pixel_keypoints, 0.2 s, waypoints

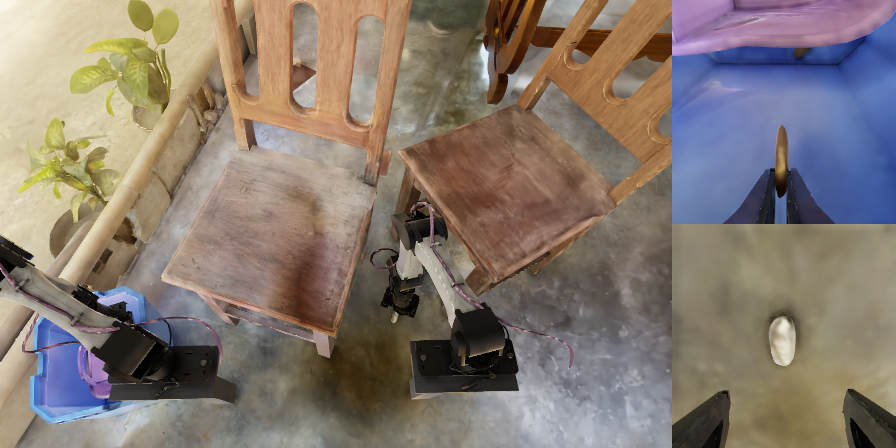R 207 285 1309, 2 54 84, 92 31 -22, 59. L -576 301 1108, 14 49 86, -27 -82 50, 5. Camera 1367, 0 -47 -88

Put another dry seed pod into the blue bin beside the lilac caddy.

R566606500549620500574634498 L284651550307661544307670549
